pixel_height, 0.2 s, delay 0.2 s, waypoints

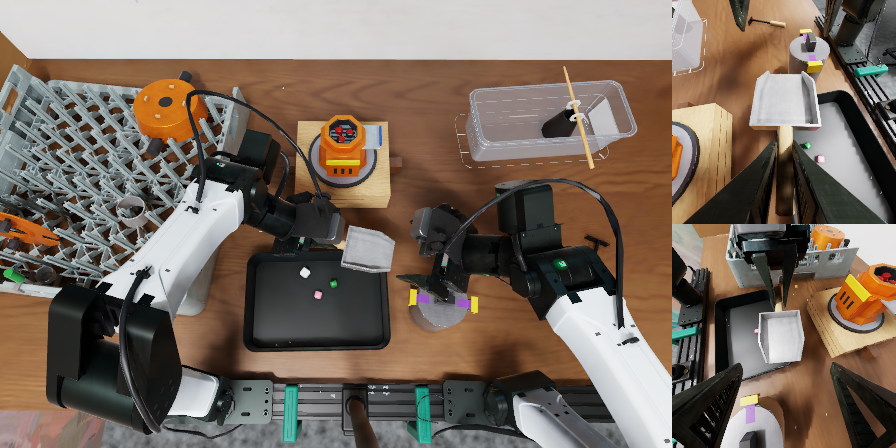R 118 613 170, -75 62 23, 29 0 96, 89. L -12 651 197, 73 66 -15, -22 2 -98, 14. Camera 789, 0 94 33, 100 0 0

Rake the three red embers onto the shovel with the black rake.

R459264176499541500501 L316229111495480491486
